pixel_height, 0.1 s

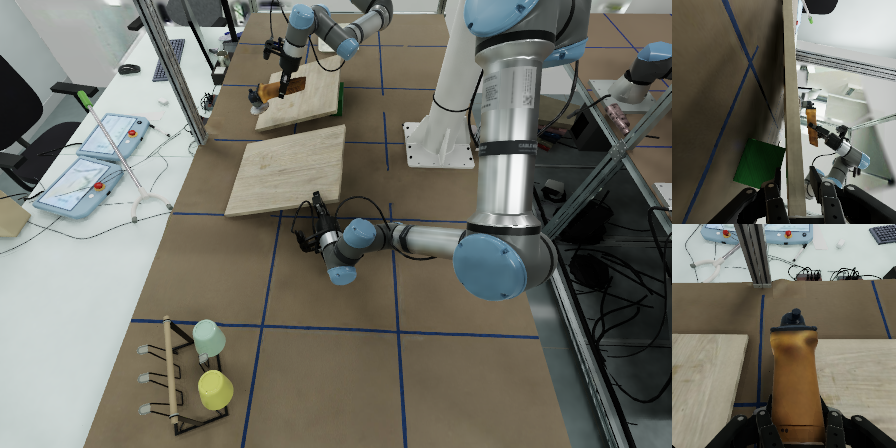R -224 817 1217, -34 94 3, 7 0 100, 55. L -68 890 727, -25 9 96, -28 -96 2, 40. Camera 1000, -1 82 57, 100 1 0

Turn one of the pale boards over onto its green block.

R282092183500500500459 L319198110500500501460
